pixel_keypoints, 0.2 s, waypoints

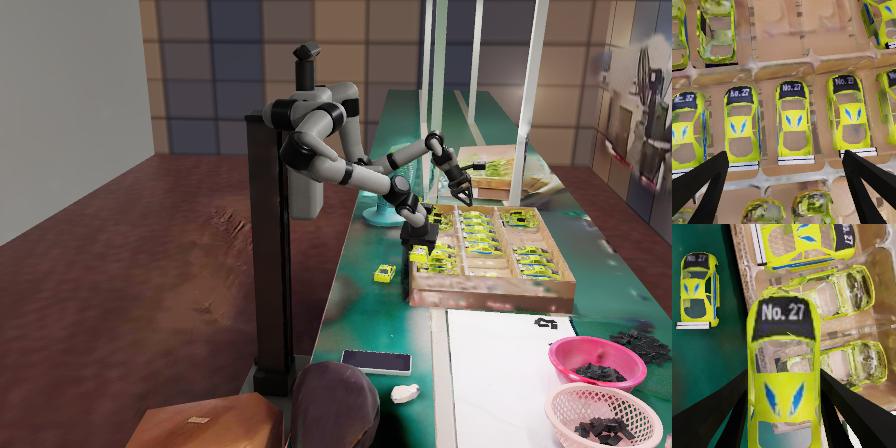R 250 80 1811, 15 69 71, 95 10 -30, 50. L 467 -86 2154, 53 83 17, -22 33 -92, 89. Base. Camera 843, 0 -94 -34

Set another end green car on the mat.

R575499495568541494586544496 L616420500
